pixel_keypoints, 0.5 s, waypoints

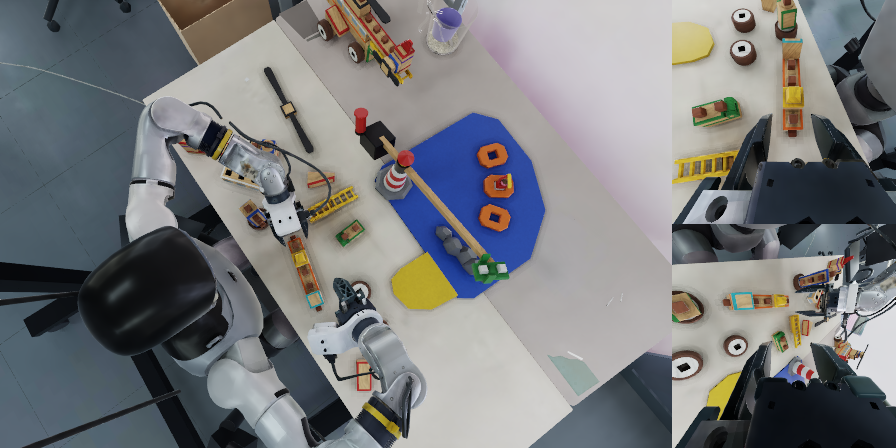R 8 125 706, -39 -41 82, -21 -83 -52, 43. L -90 34 829, 24 78 58, -94 34 -6, 43. Camera 900, 0 -19 -98

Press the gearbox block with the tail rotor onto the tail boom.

R531686509510642514500601515 L440455500444532500473515500
